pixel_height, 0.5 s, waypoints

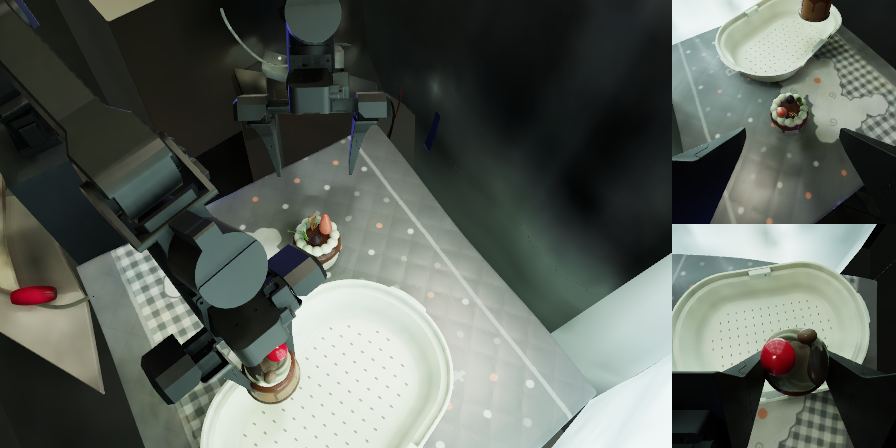R -69 556 158, 38 83 -41, -74 1 -67, 44. L -27 556 412, 2 73 -68, -100 0 -3, 86. Camera 686, 0 86 51, 100 0 0

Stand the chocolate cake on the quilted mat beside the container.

R167327106499498500497 L315166130501500500500
